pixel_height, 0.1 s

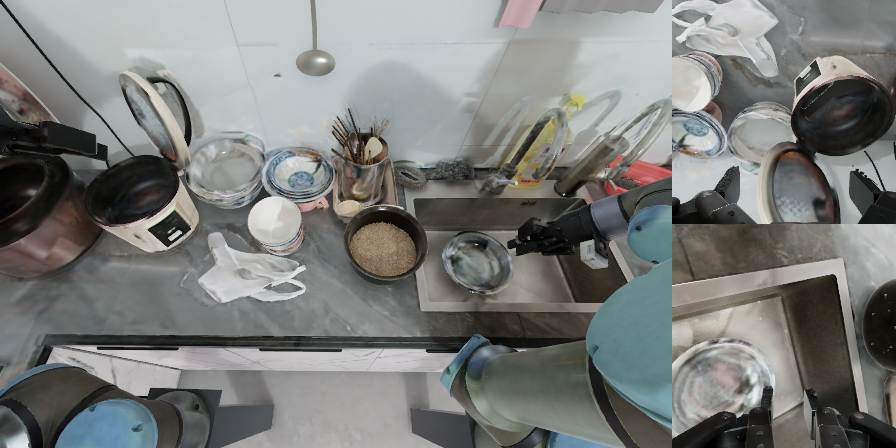R 422 640 315, -46 88 13, -84 -48 26, 28. L -401 322 322, 4 86 51, -100 3 3, 87. Camera 943, -2 86 51, 100 2 0

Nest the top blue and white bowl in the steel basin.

R498238344497513493499
